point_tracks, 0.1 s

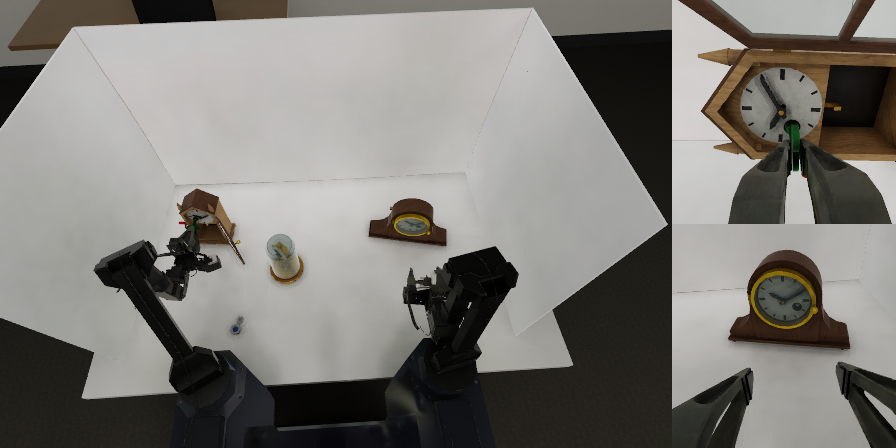R 250 134 1021, -2 -63 78, 100 -4 0, 66. L -448 20 1128, 4 -85 53, 7 53 84, 5. Camera 1092, -2 -53 -85
0: (434.7, 305.9, 0.928)
1: (409.5, 272.2, 1.021)
2: (440.0, 271.1, 1.021)
10: (182.1, 265.5, 1.064)
11: (193.9, 232.5, 1.139)
12: (190.7, 228.4, 1.118)

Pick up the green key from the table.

0: (434.7, 305.8, 0.928)
1: (409.4, 272.1, 1.021)
2: (440.0, 271.1, 1.021)
10: (182.3, 265.4, 1.064)
11: (193.5, 232.1, 1.137)
12: (191.4, 228.8, 1.120)
